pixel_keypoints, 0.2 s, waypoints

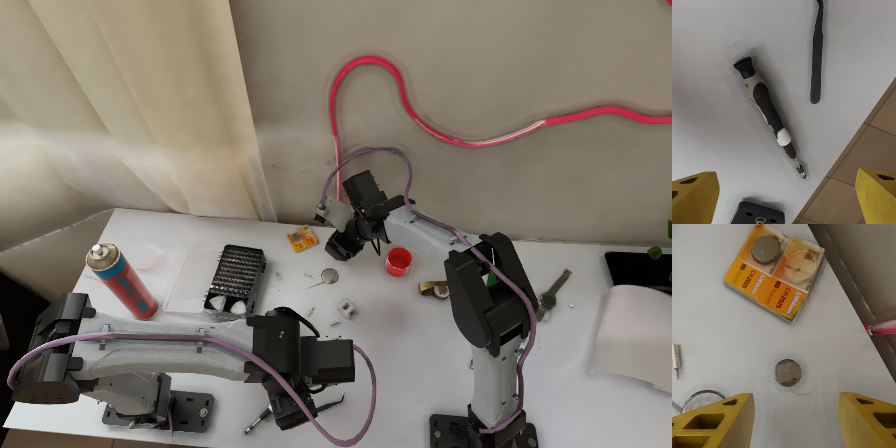R 5 39 949, -45 25 86, 52 -71 47, 42. L -78 285 711, -2 54 84, 35 79 -50, 70. Camera 878, 2 -53 -85

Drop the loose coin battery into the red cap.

R526513514494544515507518511 L449722501464786501448708501
